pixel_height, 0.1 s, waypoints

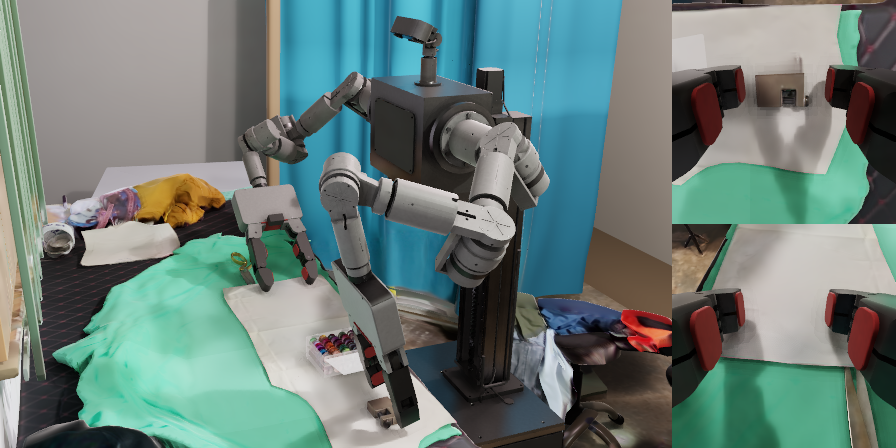R -122 817 1801, 31 65 -70, -90 -3 -42, 106. L 107 798 1223, 23 96 17, 34 9 -94, 106. Camera 849, 0 34 94, 100 0 0

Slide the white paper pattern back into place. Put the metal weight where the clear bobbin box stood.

R291280032500500500500 L393396051499499500499
